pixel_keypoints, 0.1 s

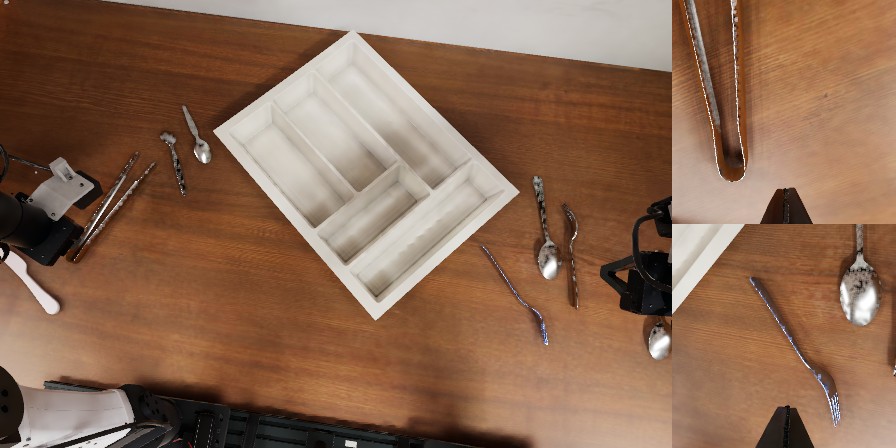R 350 63 549, -25 -5 97, 96 11 26, 0. L -409 27 669, 3 25 97, 87 48 -15, 0. Camera 747, 0 -27 -96

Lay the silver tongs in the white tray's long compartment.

R865624490762590490774592491 L168492506230529505220519504
